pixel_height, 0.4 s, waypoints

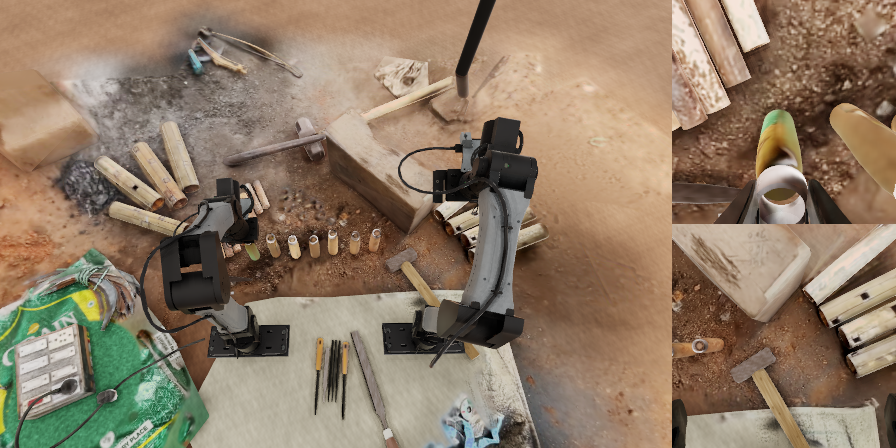R 272 662 430, 1 89 45, 100 0 -2, 98. L -267 934 441, 1 99 16, 100 -2 7, 24. Camera 1064, 0 89 46, 100 0 0

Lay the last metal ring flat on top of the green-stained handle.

R458190403500500500500 L247240122496499500493
